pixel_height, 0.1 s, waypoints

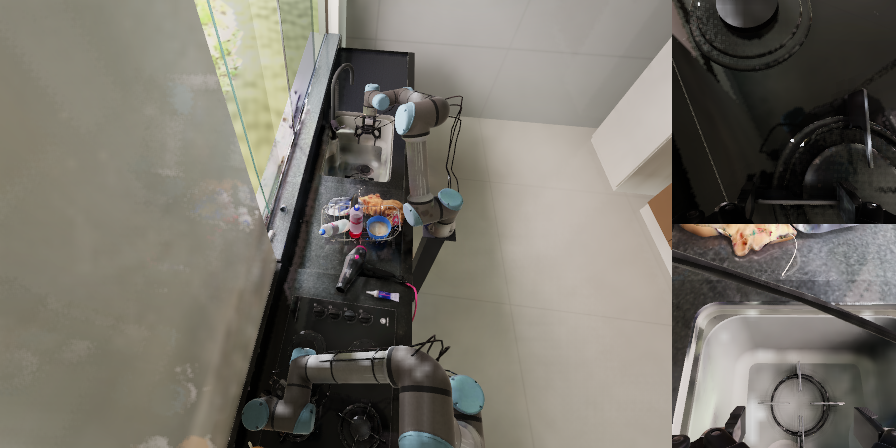R 176 1299 1464, -5 93 -37, -99 0 14, 87. L -185 1339 147, 12 97 19, 83 0 -56, 69. Camera 1640, 0 82 57, 100 0 0

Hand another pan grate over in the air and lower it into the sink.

R367149402500500500501 L284404313500500500460
